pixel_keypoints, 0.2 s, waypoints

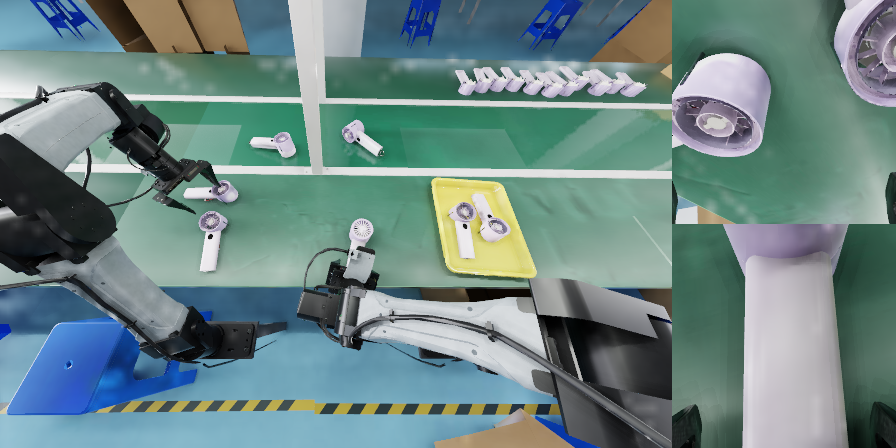R 46 119 527, 11 -34 93, 97 24 -3, 76. L -372 -76 526, 27 54 80, 43 -81 40, 97. Camera 550, 2 -44 -90

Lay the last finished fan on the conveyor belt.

R517600527501549520536561515 L324409498383435502352486496
